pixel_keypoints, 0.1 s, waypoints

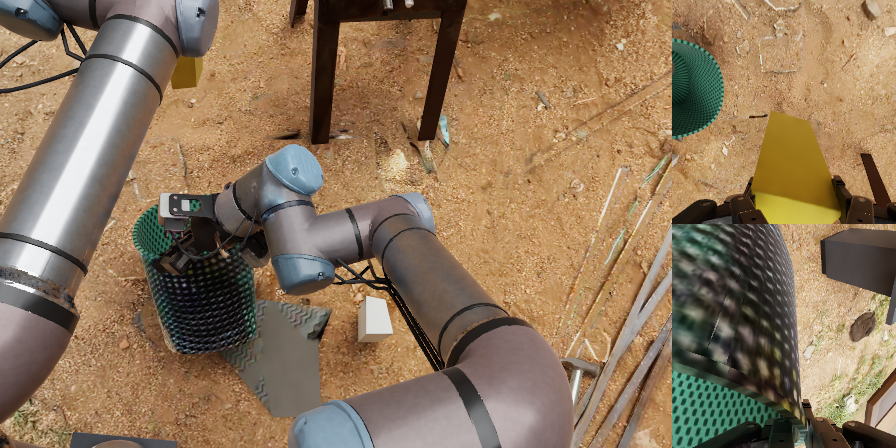R -277 61 1009, -74 43 51, -21 57 -79, 11. L -229 -289 902, 18 21 96, -19 -95 24, 60. Camera 1307, 8 -27 -96

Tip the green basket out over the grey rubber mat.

R390530501344578492338589499 L302134501340181495343218506
